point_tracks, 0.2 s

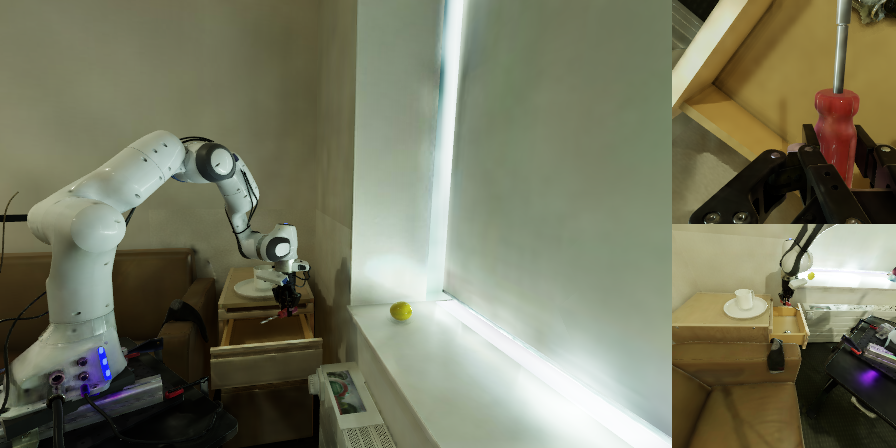R -192 344 1286, -2 99 13, -80 -9 59, 30. Camera 520, 2 -99 -14
0: (286.6, 282.5, 1.270)
1: (291.2, 314.0, 1.271)
2: (282.1, 310.7, 1.300)

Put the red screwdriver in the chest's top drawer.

0: (287.3, 293.9, 1.280)
1: (289.1, 324.1, 1.291)
2: (285.5, 322.7, 1.302)
